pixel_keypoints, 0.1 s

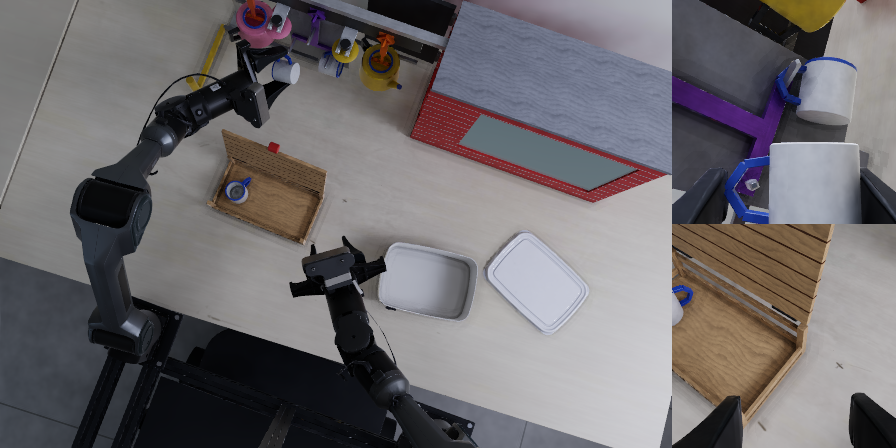R -11 44 1079, -20 -66 73, 96 -26 3, 51. L -100 -292 1143, 81 -49 33, 8 64 76, 59. Camera 1232, 0 -12 -99

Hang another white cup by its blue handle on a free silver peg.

R508612500474546500514528500 L395305504452286500447241508
